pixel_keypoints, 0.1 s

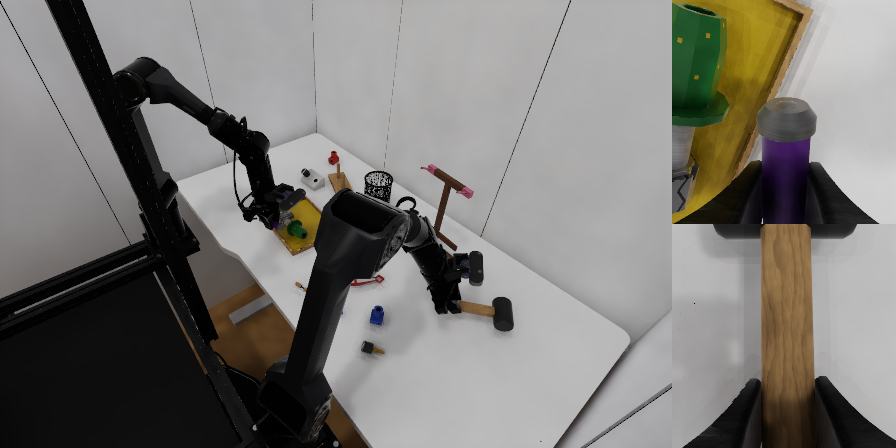R 262 174 780, 52 71 47, -26 66 -71, 22. L -168 -3 933, 5 74 67, -56 58 -59, 17. Camera 696, 0 -75 -67

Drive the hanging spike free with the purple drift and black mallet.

R595555489615599489615611510 L433431490448491493451483483
